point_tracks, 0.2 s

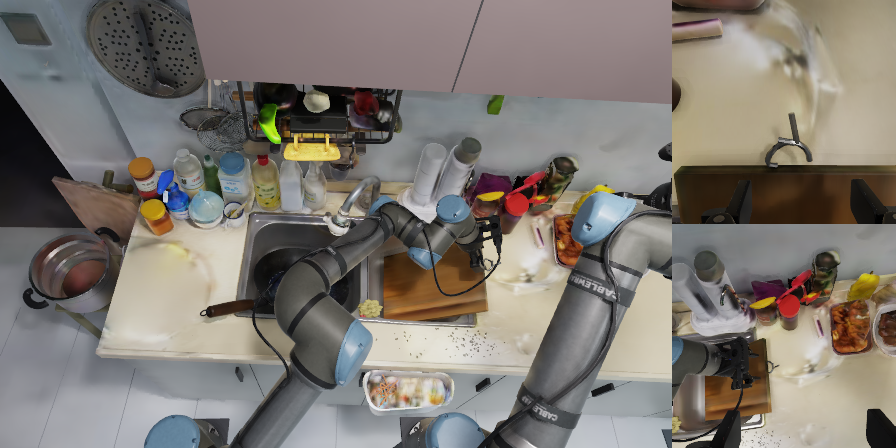R 537 -25 849, 4 4 100, 99 16 -4, 82. L 433 100 1374, 49 46 74, -6 86 -50, 67. Camera 1314, 4 -52 -85
0: (672.9, 205.6, 0.729)
1: (599.7, 206.1, 0.851)
2: (656.1, 215.0, 0.847)
10: (470.2, 240.2, 1.285)
11: (483.0, 271.0, 1.352)
12: (480.0, 244.7, 1.396)

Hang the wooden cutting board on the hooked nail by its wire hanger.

0: (672.8, 205.6, 0.729)
1: (599.6, 206.2, 0.851)
2: (656.1, 215.0, 0.847)
10: (471.9, 244.1, 1.314)
11: (486.1, 273.8, 1.378)
12: (483.0, 248.1, 1.421)
